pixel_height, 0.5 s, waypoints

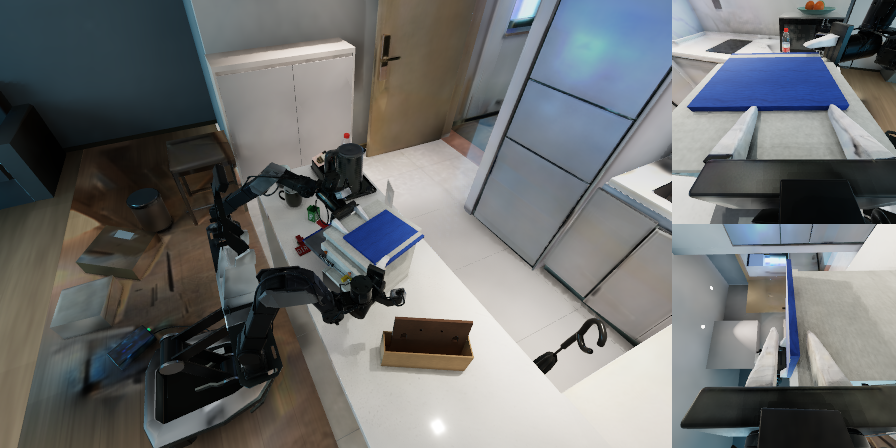R 151 779 615, 50 0 87, -1 100 1, 36. L 70 778 783, 64 19 -75, -76 1 -65, 96. Camera 1055, 0 70 71, 100 0 0

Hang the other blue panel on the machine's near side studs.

R384263275500499500464 L356225276500499501499
